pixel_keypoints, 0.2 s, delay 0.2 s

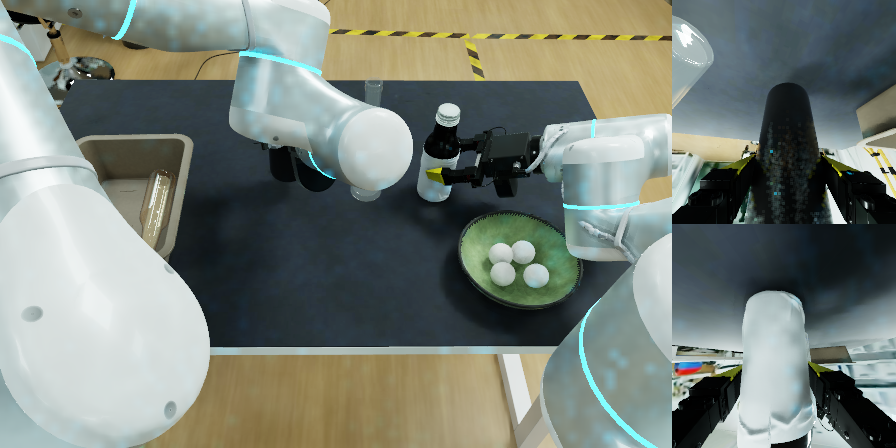R 183 -117 1051, -86 4 50, -34 70 -63, 64. L -86 -166 994, -34 -19 92, -92 26 -29, 69. Camera 789, 1 -66 -75

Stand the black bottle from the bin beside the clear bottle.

R660400501599398490594421514 L479385507449382515475373501
